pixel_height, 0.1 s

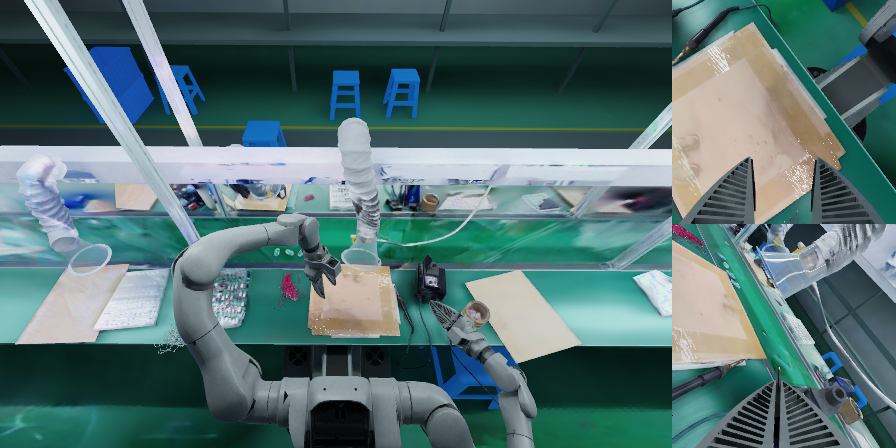R 385 1075 487, -43 29 85, 49 -72 49, 1. L -27 1023 522, 21 97 -14, -57 0 -82, 60. Camera 1214, 0 77 64, 100 0 0

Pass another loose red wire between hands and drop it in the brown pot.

R440305135494504502499 L328289191500500500502
